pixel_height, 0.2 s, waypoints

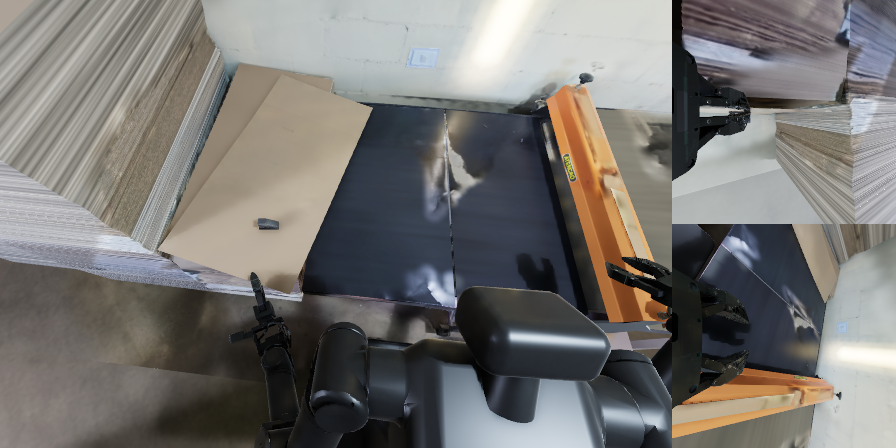R 810 795 260, -19 66 73, 97 0 25, 54. L -295 1011 282, -38 3 93, 2 -100 4, 3. Camera 1054, 0 90 43, 100 0 0

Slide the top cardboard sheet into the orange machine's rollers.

R615262259500500500501 L262275055499513499497
